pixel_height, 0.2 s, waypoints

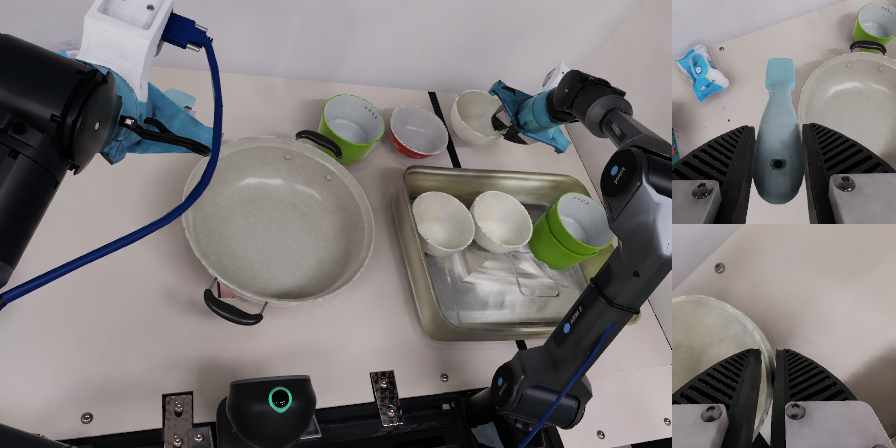R 536 661 713, 9 85 51, 87 18 -46, 9. L -55 434 377, 13 73 68, 98 0 -19, 30. Camera 734, 25 80 54, 95 -30 0

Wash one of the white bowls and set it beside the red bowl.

R509129077500502501491 L144115300500500500470
